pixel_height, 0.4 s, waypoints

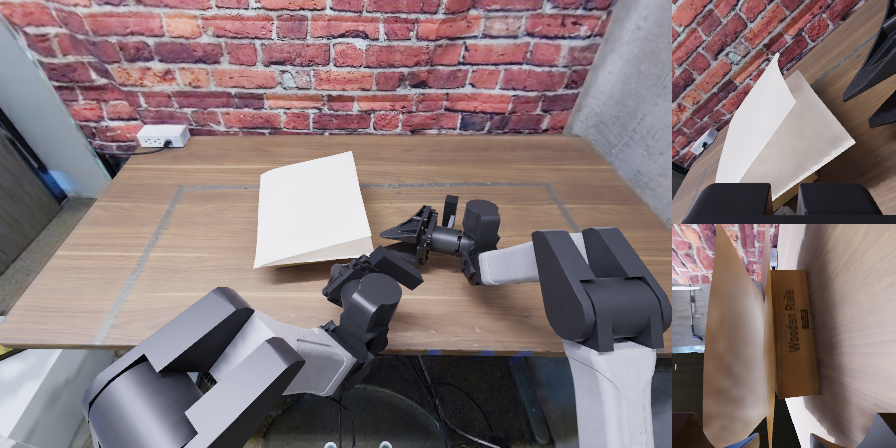R 98 542 466, -91 12 40, 10 99 -7, 43. L -9 530 388, -11 17 98, 74 67 -4, 0. Camera 610, -1 72 70, 100 1 0

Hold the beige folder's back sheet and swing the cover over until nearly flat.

R380242067500500500501 L335269081500500500500
